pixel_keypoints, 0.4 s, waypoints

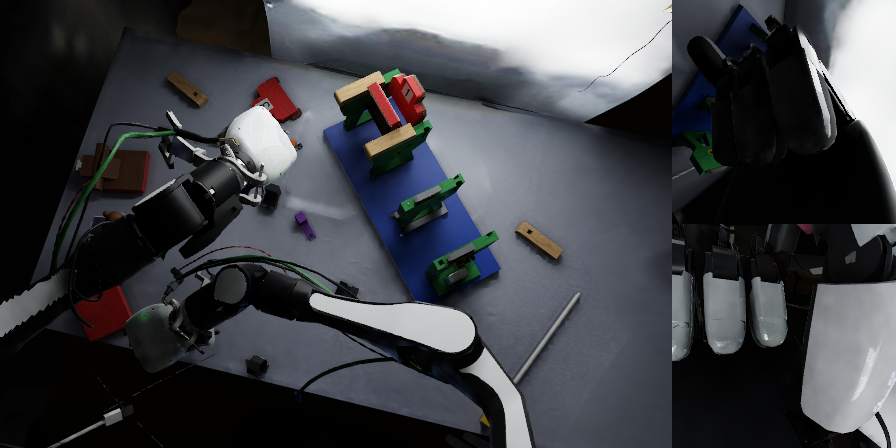R -249 202 934, 18 68 72, 94 -32 7, 15, tips 44 95 69, 47 53 74, 26 78 11, 41 75 -2, 54 74 -18. L -139 -70 827, 2 46 89, 63 -69 35, 36, tips 39 -102 76, 40 -39 79, 23 -72 15, 36 -75 1, 52 -72 -12. Camera 985, 0 -24 -97

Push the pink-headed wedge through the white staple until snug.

R406571467396666438409666439t500501500i500500500 L449338506485433469454456474t500499500i500501500
